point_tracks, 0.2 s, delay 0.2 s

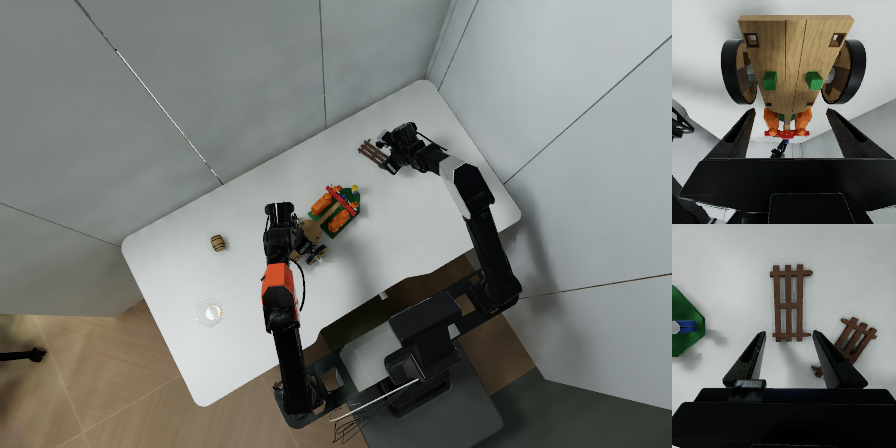R 165 -216 1504, -40 -11 91, 61 -77 17, 59. L -100 32 1387, 25 -3 97, -71 -69 16, 90. Camera 1462, 0 -22 -98
0: (406.4, 156.8, 1.395)
1: (379.5, 166.8, 1.497)
2: (393.8, 148.8, 1.511)
10: (288.9, 236.9, 1.271)
11: (290.2, 222.0, 1.395)
12: (315.5, 247.2, 1.378)

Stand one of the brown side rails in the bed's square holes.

0: (403.1, 157.8, 1.415)
1: (376.8, 167.8, 1.518)
2: (391.1, 149.9, 1.532)
10: (289.0, 237.0, 1.271)
11: (290.1, 222.0, 1.395)
12: (315.7, 247.3, 1.378)
